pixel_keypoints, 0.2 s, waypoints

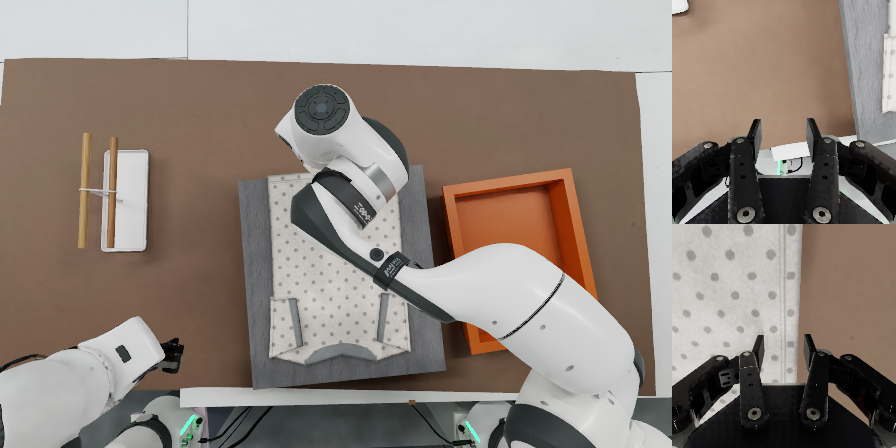R -16 -104 786, 0 11 99, -8 -99 11, 44. L -301 205 627, -1 9 100, 99 17 0, 44. Camera 884, 1 -9 -100

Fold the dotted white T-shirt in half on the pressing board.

R491404518492435519492418513 L285709499342682499309674500
